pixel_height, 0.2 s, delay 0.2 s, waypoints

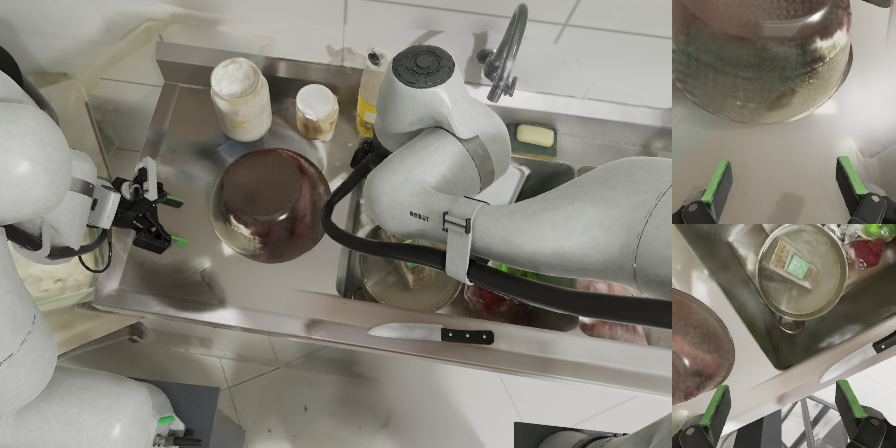R 106 833 392, 0 100 0, 81 -1 -59, 90. L -284 1025 425, 71 70 5, 23 -16 -96, 90. Camera 1343, 2 92 38, 100 -2 0

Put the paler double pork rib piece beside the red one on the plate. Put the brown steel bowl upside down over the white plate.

R391200511500500500501 L169201427502499513501
